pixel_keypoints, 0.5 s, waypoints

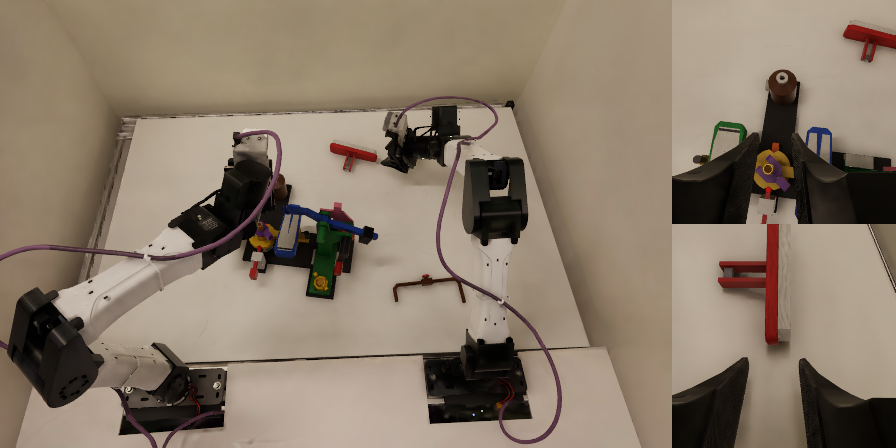R 133 -183 1143, -82 -9 57, 27 -93 24, 40. L -155 -81 872, 1 -59 81, 100 3 1, 26. Camera 945, -1 -51 -86

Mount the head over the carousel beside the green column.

R590397507546409508550383506 L413491500437440500411439500
